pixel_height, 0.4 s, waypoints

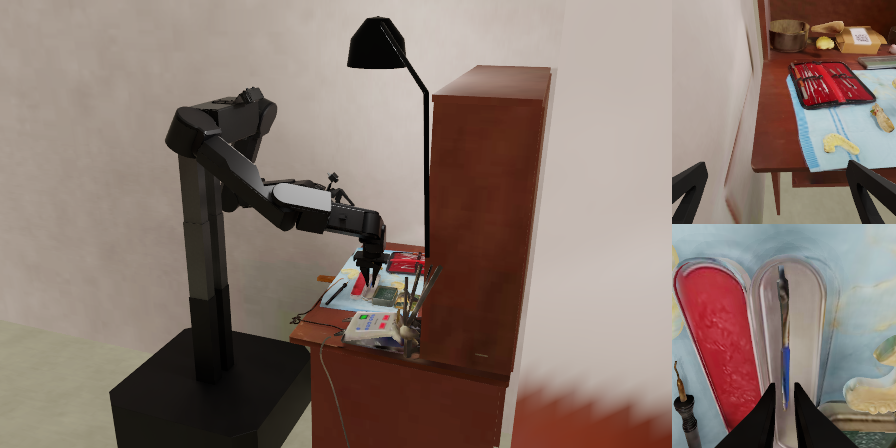R 105 787 1631, -2 100 -6, 97 1 -24, 14. L 40 680 2014, 88 35 -30, -33 2 -94, 99. Camera 804, 0 34 94, 100 0 0

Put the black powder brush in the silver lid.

R372269064499500500499 L347210124500500500499
